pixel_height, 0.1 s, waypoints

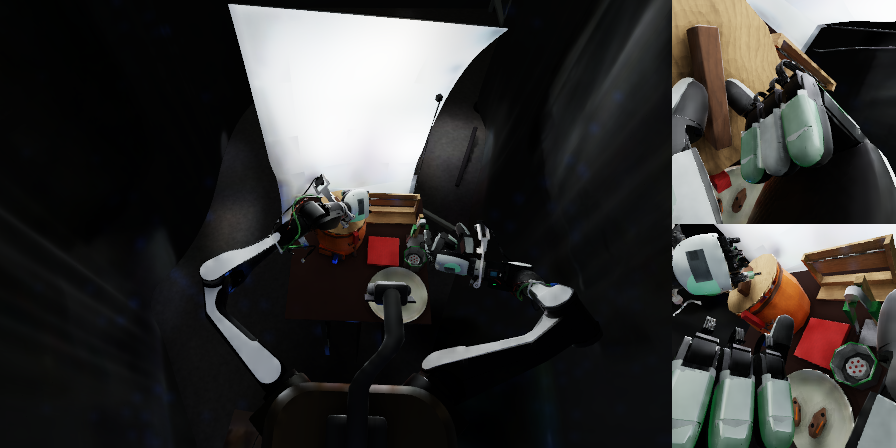R 290 1008 569, -1 64 77, 98 -14 13, 72, tips 43 120 71, 46 23 77, 22 76 6, 35 73 -11, 48 73 -25. L -3 1079 694, -22 96 19, 91 12 40, 13, tips 32 -90 71, 31 -49 73, 20 -73 13, 36 -71 1, 49 -73 -16. Camera 1256, -2 86 51, 100 2 0

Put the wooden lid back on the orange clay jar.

R443231248500500500504t500499500i500501500 L340210167500498500487t500500500m500500500r500500500
